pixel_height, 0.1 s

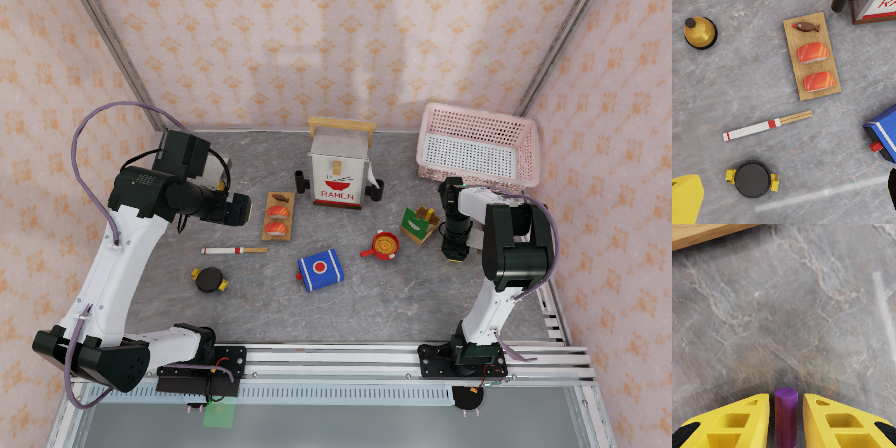R 339 925 451, 26 96 -9, -32 0 -95, 17. L -239 653 424, 10 88 47, 98 0 -21, 93. Camera 939, 1 86 50, 100 -1 0

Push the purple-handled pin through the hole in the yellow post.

R457252017500500500514 L219206286500500500501
